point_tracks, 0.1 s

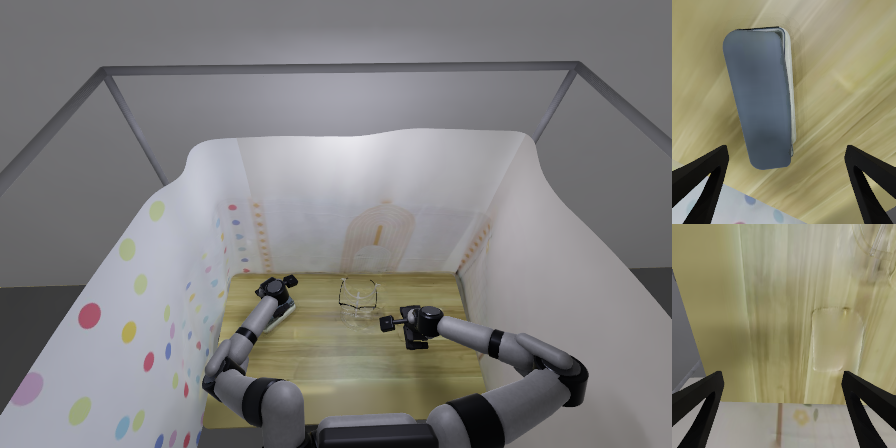R 245 363 1055, 0 64 77, -3 -77 64, 90. L -234 312 1217, 0 63 77, 65 59 -48, 89. Camera 1277, 1 -64 -77
0: (417.2, 319.0, 0.963)
1: (413.3, 351.0, 1.020)
2: (407.3, 318.1, 1.091)
10: (269.3, 291.3, 1.124)
11: (282.6, 316.4, 1.190)
12: (266.7, 296.1, 1.243)

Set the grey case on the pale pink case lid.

10: (268.1, 297.5, 1.070)
11: (280.3, 325.1, 1.133)
12: (266.8, 301.2, 1.192)
